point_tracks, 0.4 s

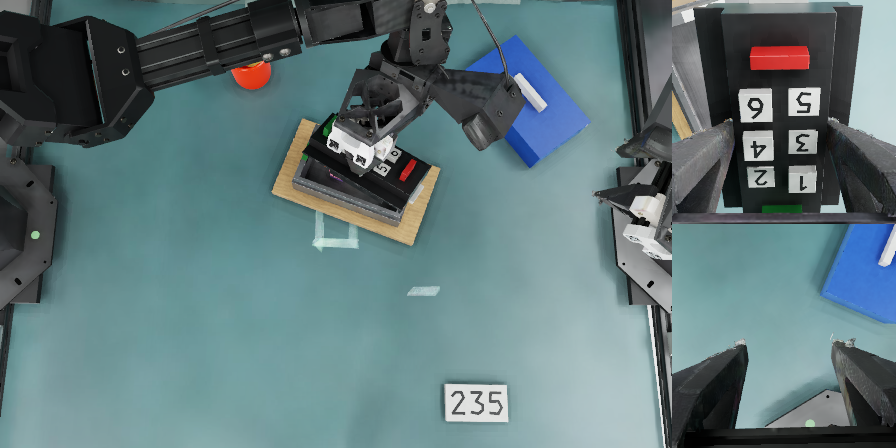R 282 -50 590, -39 -10 92, 50 -86 12, 46. L 39 -80 650, -14 55 82, -52 66 -53, 48. Camera 769, -1 -21 -98
0: (739.1, 177.3, 0.480)
1: (602.9, 202.4, 0.586)
2: (631.5, 146.8, 0.594)
10: (396.0, 68.1, 0.551)
11: (355.9, 170.5, 0.632)
12: (386.2, 133.8, 0.668)

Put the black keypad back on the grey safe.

0: (730.0, 182.8, 0.483)
1: (598.3, 208.2, 0.590)
2: (626.0, 152.3, 0.598)
10: (392.6, 88.8, 0.540)
11: (354.8, 154.0, 0.646)
12: (362.7, 137.0, 0.655)
